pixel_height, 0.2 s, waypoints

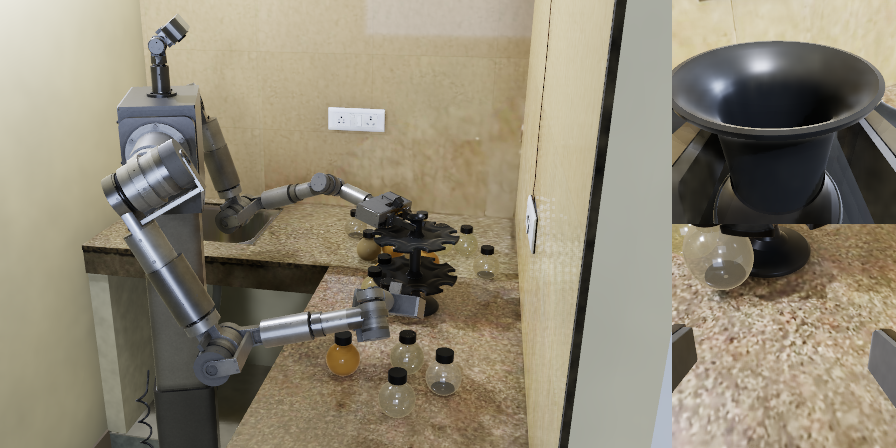R 155 800 1590, 29 51 81, 95 -1 -33, 66. L 221 684 1869, 74 16 -66, -67 1 -75, 38. Camera 933, 0 34 94, 100 0 0

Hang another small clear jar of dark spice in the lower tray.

R407326122499486502499 L416225249500500500497
